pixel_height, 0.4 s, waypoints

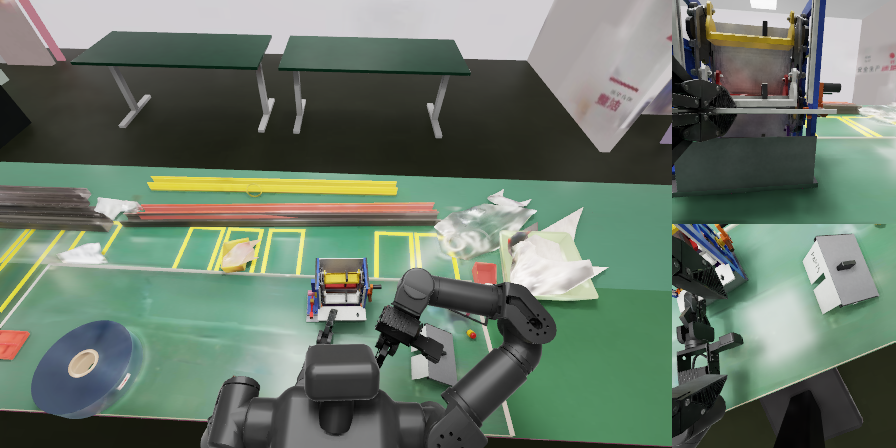R 139 977 312, -8 100 5, -46 1 -89, 88. L 1 1202 542, 25 19 95, 1 98 -20, 5. Camera 1324, 1 77 64, 100 -1 0

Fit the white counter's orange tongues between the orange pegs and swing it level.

R380353347500500500499 L334313115520500501495
